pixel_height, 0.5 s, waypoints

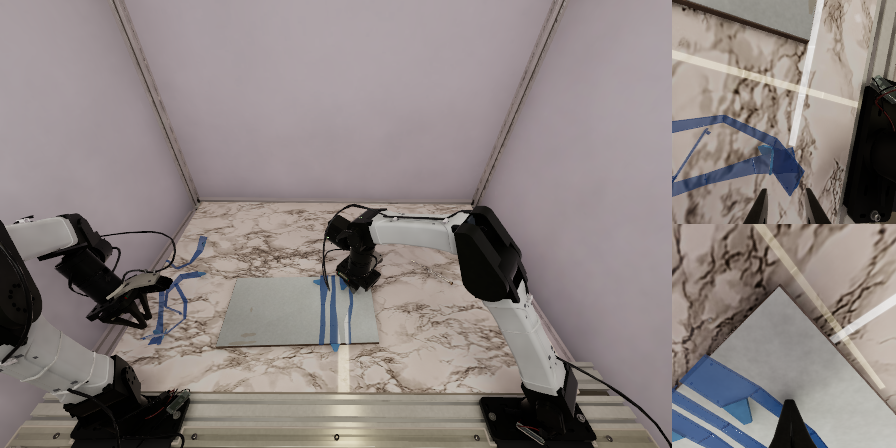R 63 622 457, -5 100 3, 75 6 -65, 0. L -427 559 323, 42 89 -16, 22 -27 -94, 25. Camera 647, 1 64 77, 100 -2 0

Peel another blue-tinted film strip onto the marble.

R356298000497500496501 L148314116501500500516
